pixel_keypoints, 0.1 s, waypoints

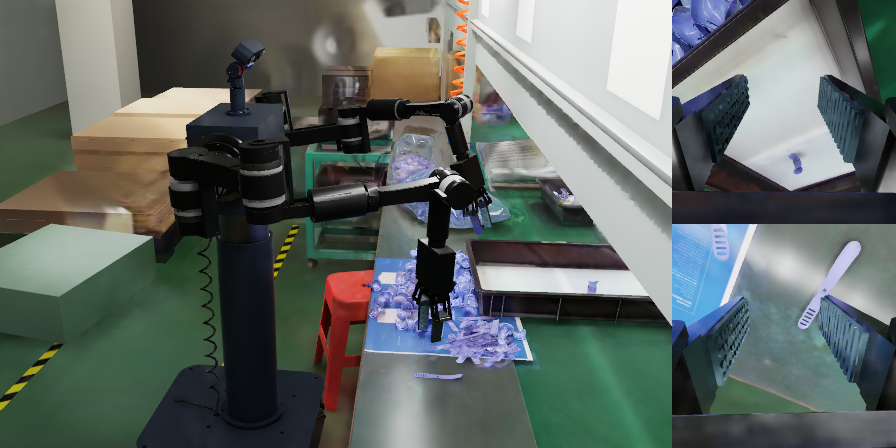R 208 237 1570, -3 93 36, 38 34 -86, 48. L 425 8 2037, 32 93 18, 60 -35 72, 48. Base. Camera 856, 0 -94 -34

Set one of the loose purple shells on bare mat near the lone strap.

R581566564569626561588645563 L634446500652497502640511499 B500500497
